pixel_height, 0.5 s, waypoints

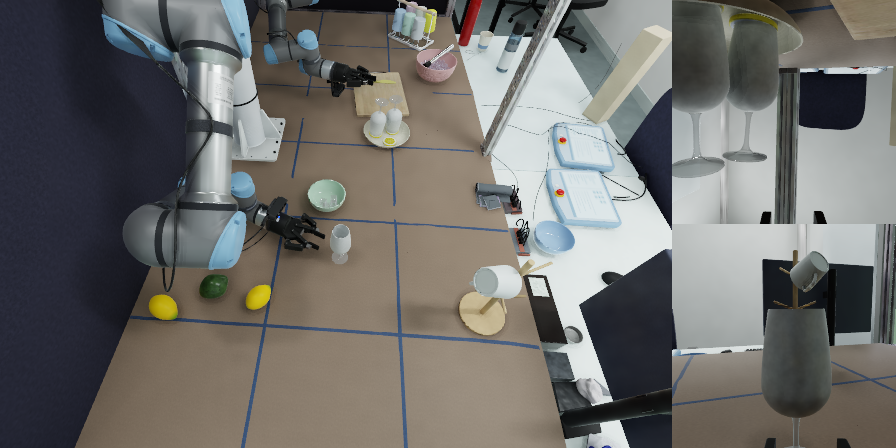R -46 943 591, 91 12 -40, -41 0 -91, 44. L 157 819 1296, 91 -2 -41, 41 2 91, 32. Camera 1004, 1 82 57, 100 -1 0

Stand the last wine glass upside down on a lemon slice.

R319241061500500500501 L373073201500500500499
